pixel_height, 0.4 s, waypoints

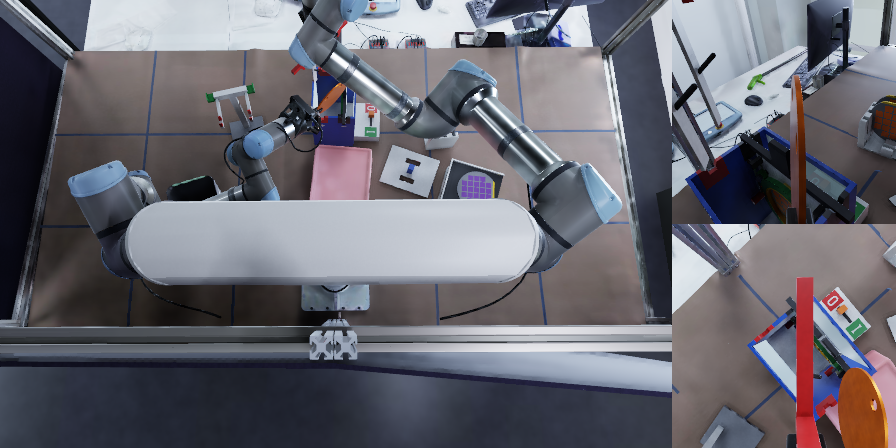R -59 1072 788, 0 100 -1, 74 -1 -67, 14. L -71 1240 654, 53 56 64, 70 14 -70, 5. Camera 1607, -1 98 21, 100 1 0

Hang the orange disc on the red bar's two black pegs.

R319042535500500500486 L319091398490494486495
